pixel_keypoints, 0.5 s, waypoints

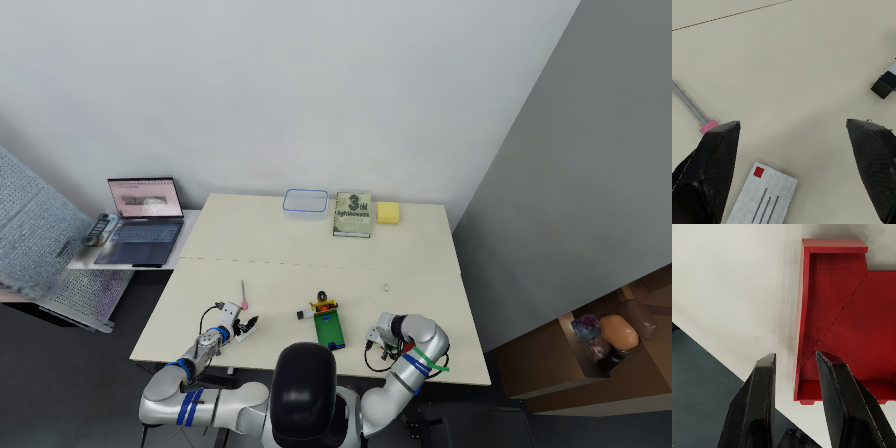R 198 432 917, 24 70 67, 51 -68 53, 20. L -292 299 925, 39 -23 89, 89 35 -30, 59. Camera 1021, -2 -62 -79

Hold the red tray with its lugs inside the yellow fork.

R557674511558703512562691507 L386665500423643498403625502
